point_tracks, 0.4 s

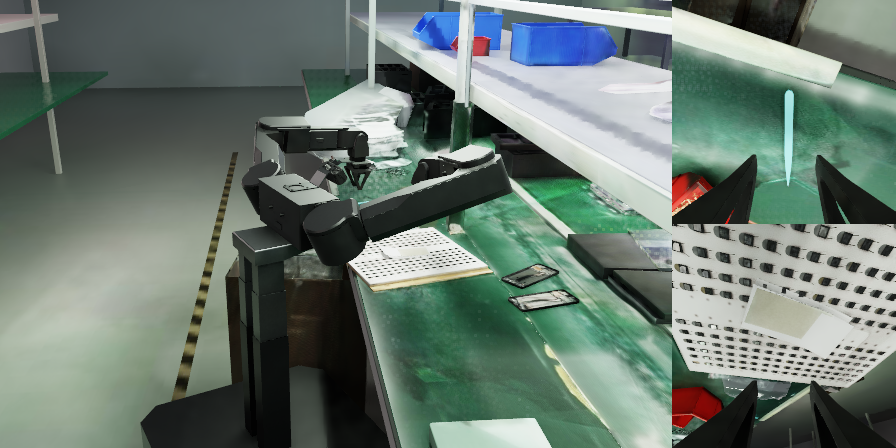R 229 -17 1949, -18 79 59, -84 19 -51, 40. L 75 -138 2425, 1 94 34, -35 -32 88, 45. Base. Camera 776, 0 -94 -34
0: (427.8, 182.9, 1.879)
1: (425.1, 215.9, 1.965)
2: (408.5, 219.8, 1.934)
10: (357.5, 151.6, 2.384)
11: (353.9, 182.4, 2.454)
12: (360.9, 187.3, 2.396)
base: (0.000, 0.000, 0.000)

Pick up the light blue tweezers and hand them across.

0: (427.8, 182.9, 1.879)
1: (425.1, 215.9, 1.965)
2: (408.6, 219.8, 1.934)
10: (355.8, 153.4, 2.391)
11: (352.6, 184.2, 2.458)
12: (359.2, 188.8, 2.406)
